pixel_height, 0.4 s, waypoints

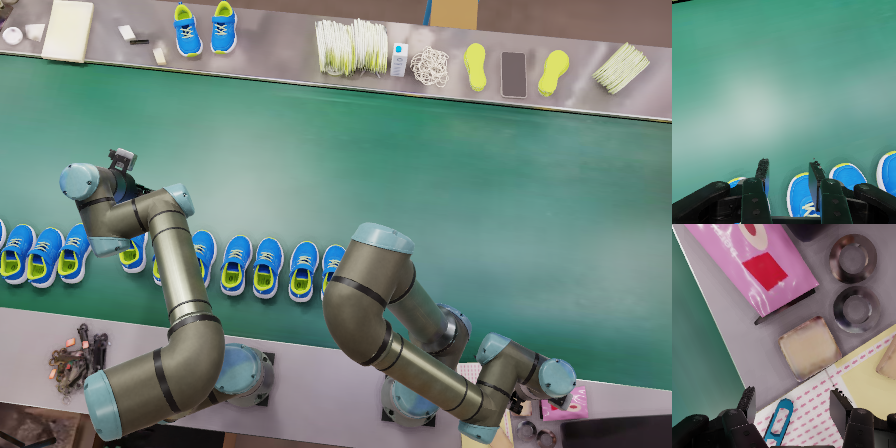R 450 1651 127, -1 100 0, -50 -1 -87, 63. L -481 1485 592, 13 94 31, 93 0 -37, 35. Camera 1714, 0 95 32, 100 0 0

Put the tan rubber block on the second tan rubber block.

R500437048500551500501 L143191229500500500501
